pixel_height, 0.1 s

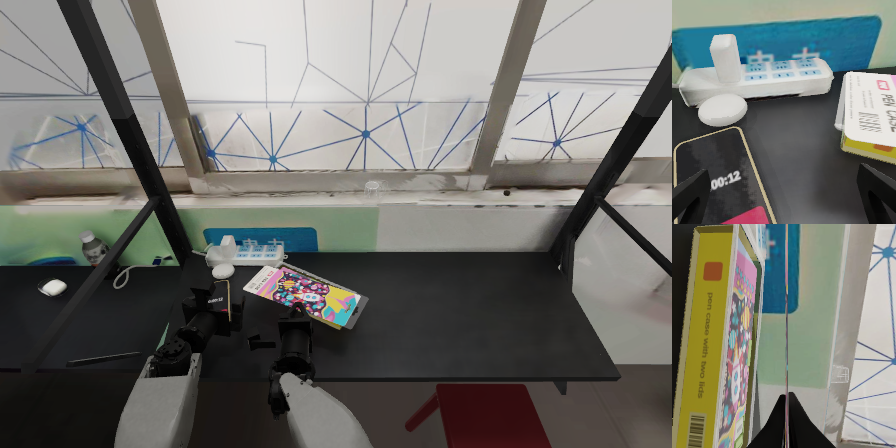R -91 646 468, -3 13 99, -1 -99 13, 2. L -278 666 507, 15 31 94, 99 0 -16, 90. Base. Camera 747, 0 64 76, 100 1 0

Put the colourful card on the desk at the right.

R306302110501501500498 L225299081500500500499
